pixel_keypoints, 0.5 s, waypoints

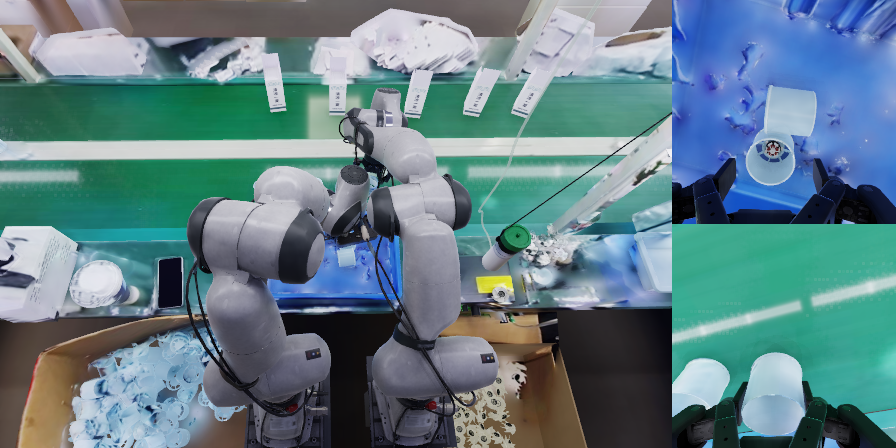R 121 -137 1389, -9 73 68, 97 22 -10, 55. L 35 43 1264, -3 47 88, -96 23 -15, 78. Camera 1220, 1 -46 -89

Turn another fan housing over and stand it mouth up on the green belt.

R538404516527444514537447517 L513499524499529523524519521
